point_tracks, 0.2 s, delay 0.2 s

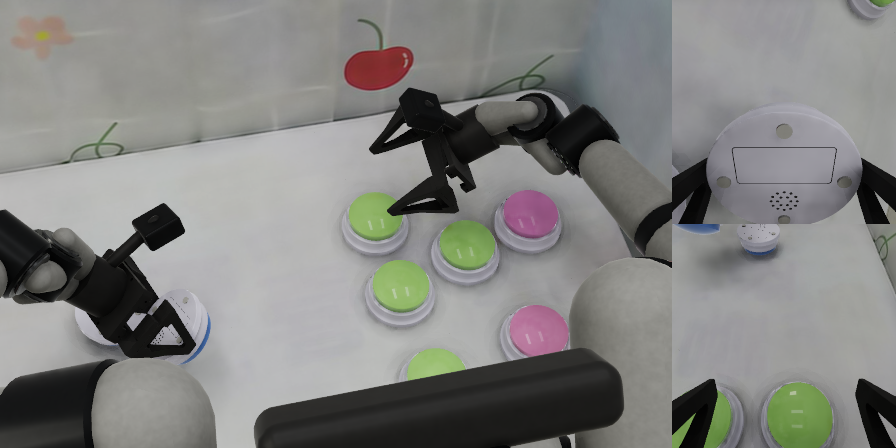R 63 -56 1204, -84 43 34, -21 -83 52, 89. L -187 112 1113, 59 45 67, 53 42 -74, 87. Camera 1109, 0 -55 -83
0: (476.9, 131.9, 1.164)
1: (399.6, 214.8, 1.176)
2: (377.8, 142.1, 1.232)
10: (86.2, 280.6, 1.033)
11: (188.2, 349.3, 1.074)
12: (149.6, 301.9, 1.153)

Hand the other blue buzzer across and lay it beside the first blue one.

0: (478.9, 125.6, 1.175)
1: (413.3, 214.5, 1.207)
2: (394.3, 143.3, 1.267)
10: (122.1, 294.3, 1.044)
11: (187.6, 364.0, 1.117)
12: (162.1, 326.8, 1.158)
